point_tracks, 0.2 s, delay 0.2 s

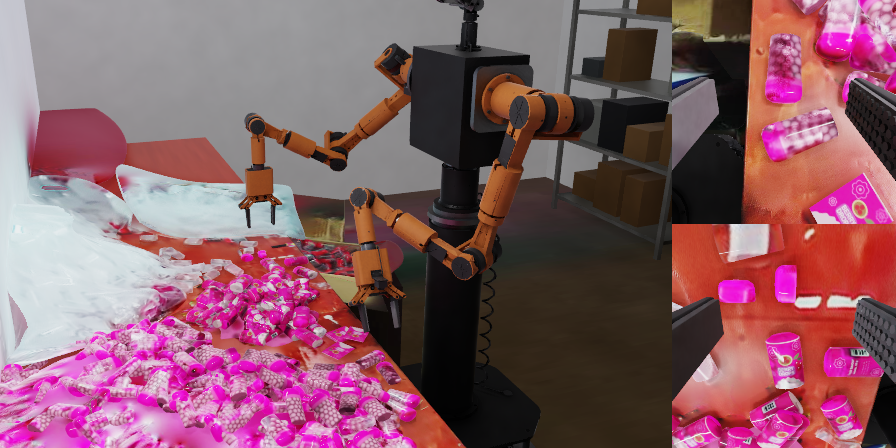R -243 4 2308, 0 94 35, 94 -12 33, 72. L 110 250 1685, 16 97 -19, -93 8 -35, 72. Camera 910, 0 -94 -34
0: (259.7, 190.0, 2.266)
1: (247.2, 227.1, 2.292)
2: (274.7, 223.6, 2.323)
10: (373.9, 279.7, 1.708)
11: (364.5, 332.2, 1.669)
12: (399.8, 327.0, 1.701)

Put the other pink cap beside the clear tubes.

done
